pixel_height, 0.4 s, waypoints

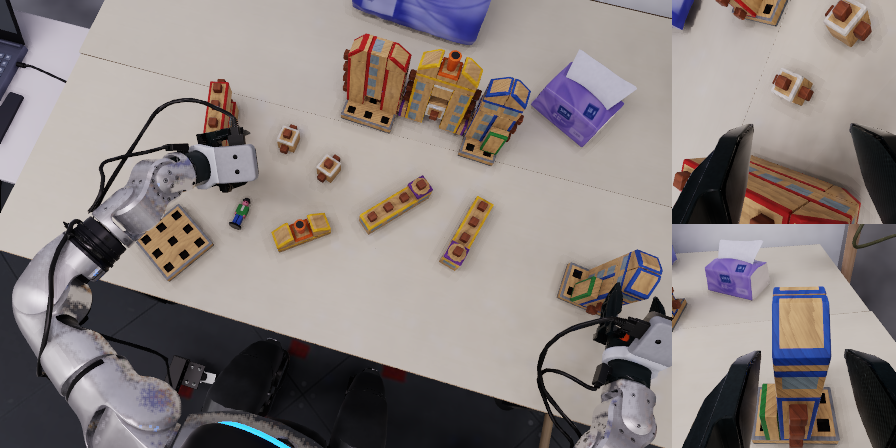R 410 704 107, 38 28 88, 92 1 -40, 48. L -138 739 338, 55 67 50, 14 52 -84, 55. Camera 857, 0 96 29, 100 0 0

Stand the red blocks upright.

R635297153500500500501 L246158120505532523501
